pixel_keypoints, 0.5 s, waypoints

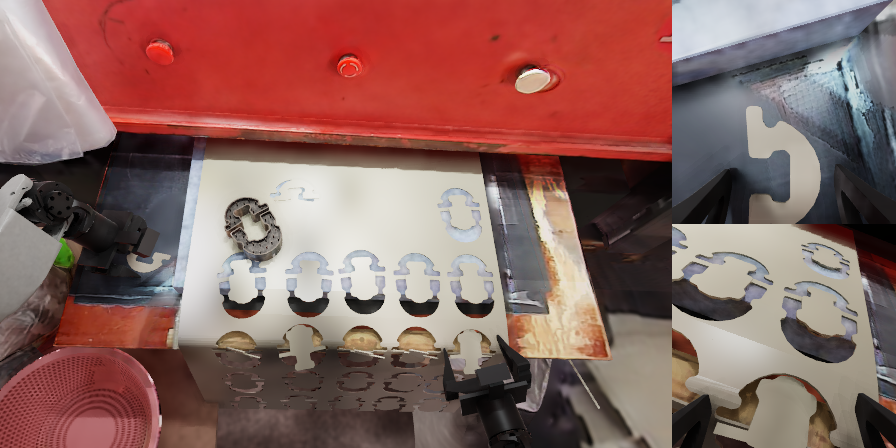R 233 213 723, -12 -68 72, 96 -27 -9, 89. L -362 63 788, 30 46 84, -22 89 -40, 64. Camera 769, 7 -44 -89

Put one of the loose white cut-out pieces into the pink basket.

R663793501 L261512506301588503320523506
